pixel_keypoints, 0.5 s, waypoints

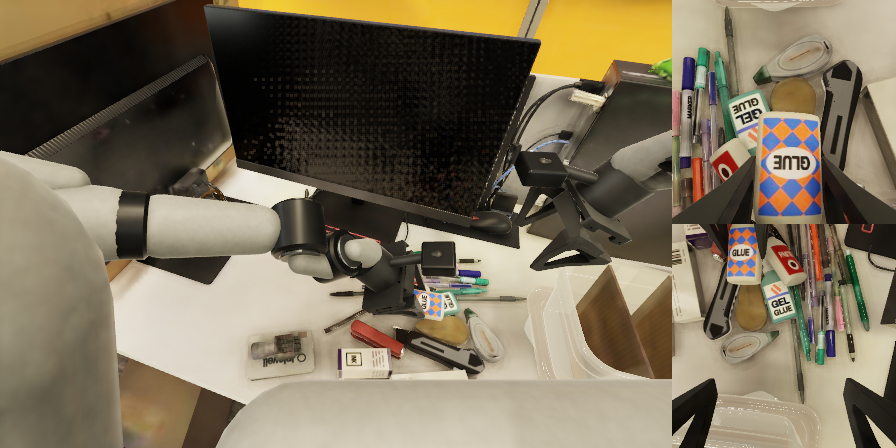R 271 24 459, -43 59 69, 12 -71 69, 78. L 129 121 521, 67 55 49, -19 77 -60, 41. Base. Camera 538, 0 -69 -72

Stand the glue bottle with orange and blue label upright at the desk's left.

R782439500705570497685486503 L501501393515605457516560460 B500500500
